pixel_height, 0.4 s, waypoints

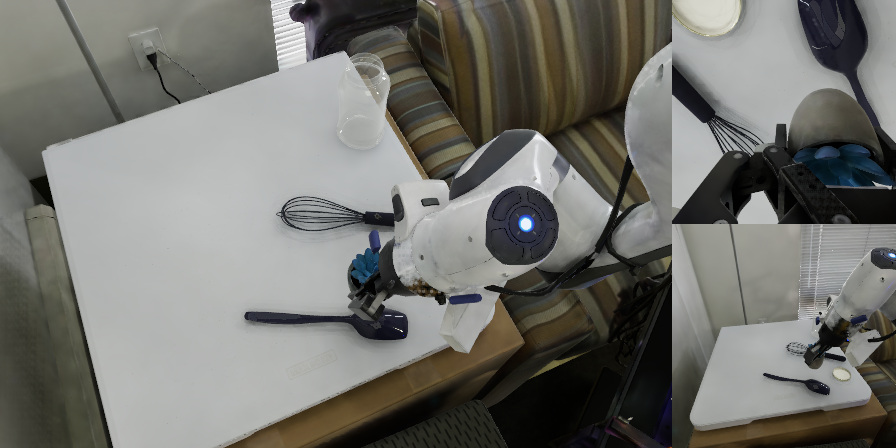R 46 762 323, -33 91 23, -54 2 -84, 62. Camera 875, 0 88 48, 100 0 0

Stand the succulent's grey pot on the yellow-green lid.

R433254089499525502460
